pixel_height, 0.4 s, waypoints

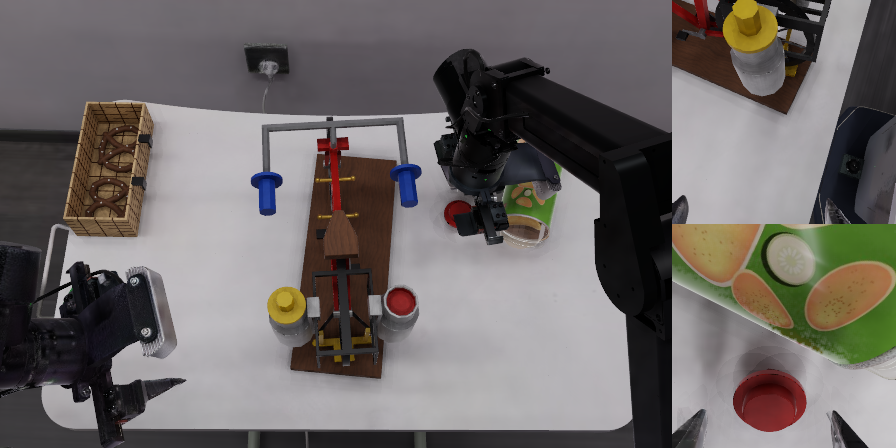R 161 823 406, 0 100 -1, 17 -1 -98, 61. L -166 684 183, 65 72 22, 31 1 -95, 66. Camera 866, 0 91 42, 100 0 0

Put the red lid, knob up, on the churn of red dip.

R459213024500500499501 L165349182500500500501
